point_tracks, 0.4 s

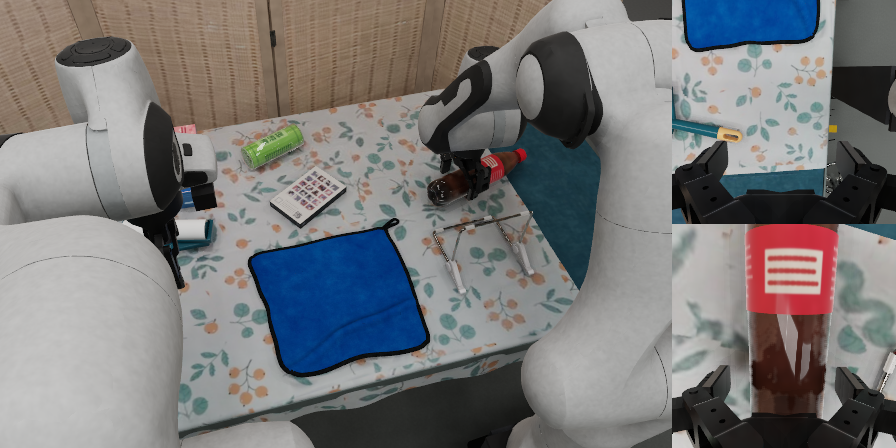R 264 -89 1259, 1 63 78, 51 67 -54, 85. L -224 47 801, 1 64 77, 25 74 -63, 85. Camera 954, 0 -62 -78
0: (467.4, 142.1, 1.165)
1: (443.3, 168.0, 1.287)
2: (473.5, 198.6, 1.231)
10: (150.8, 199.0, 0.709)
11: (176.5, 288.8, 0.768)
12: (170.5, 229.6, 0.834)

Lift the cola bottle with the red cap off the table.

0: (467.4, 142.0, 1.165)
1: (448.8, 173.5, 1.276)
2: (467.5, 192.4, 1.241)
